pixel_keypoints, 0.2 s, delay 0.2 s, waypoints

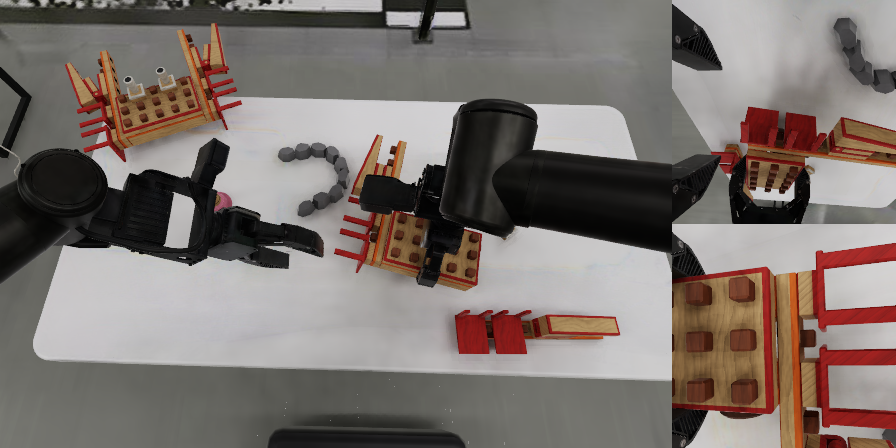R 164 56 712, 3 42 91, 24 -88 40, 95. L -48 52 631, 73 27 63, 69 -28 -67, 82. Camera 740, 0 -39 -92

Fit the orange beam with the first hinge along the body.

R604503506591573517599517492 L398527520482544525445563516
